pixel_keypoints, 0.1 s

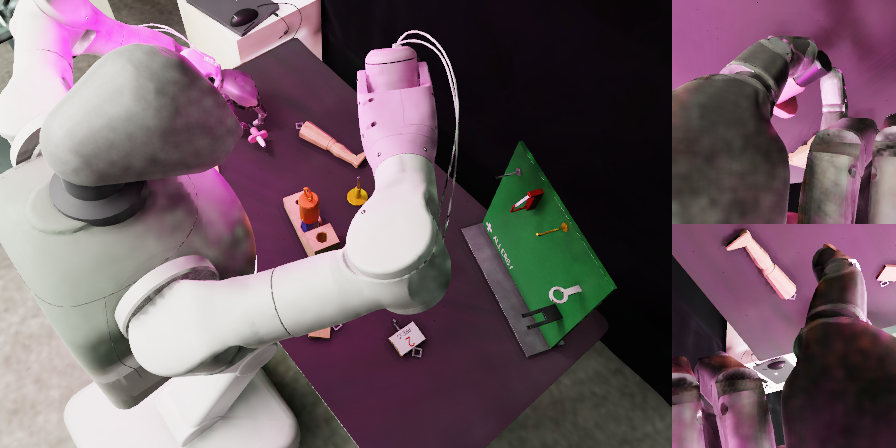R 91 -220 1071, 4 49 87, -40 81 -43, 94, tips -62 -44 199, -62 -157 197, -26 -78 97, -6 -81 91, 13 -87 80. L -223 -255 1443, 5 57 82, 86 -45 26, 12, tips -46 88 189, -47 109 191, -28 80 95, -8 83 91, 11 89 81. Camera 1156, 0 -51 -86

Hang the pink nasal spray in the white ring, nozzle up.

R549263500557301500536364500 L418299490432353486425357488
